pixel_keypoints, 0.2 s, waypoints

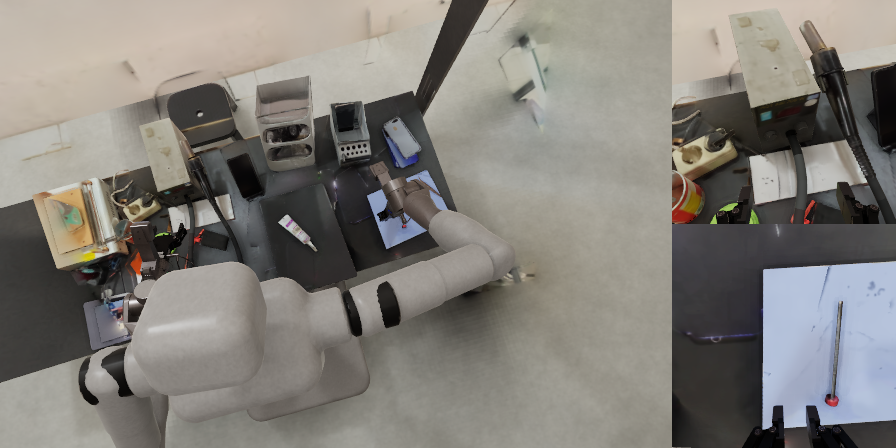R 172 -23 1396, 0 21 98, 94 -34 7, 18. L -486 13 1252, -9 -67 74, 99 -10 4, 70. Camera 1449, 0 -21 -98

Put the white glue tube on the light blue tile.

R550476491539493491552485492
